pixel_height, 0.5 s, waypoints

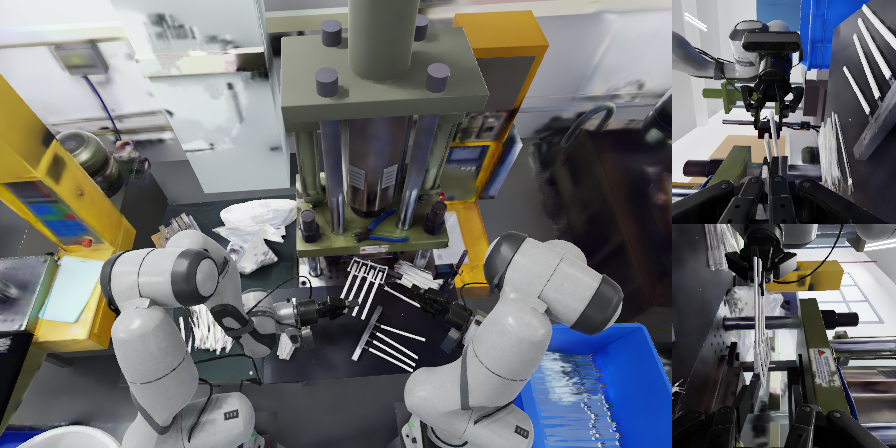R 203 1119 468, -84 -2 53, 3 -100 1, 41. L 29 1140 439, 98 -1 18, 1 100 -3, 3. Camera 1327, -2 85 53, 100 2 0

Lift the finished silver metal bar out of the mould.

R414292209500500500501 L351306211504511496497
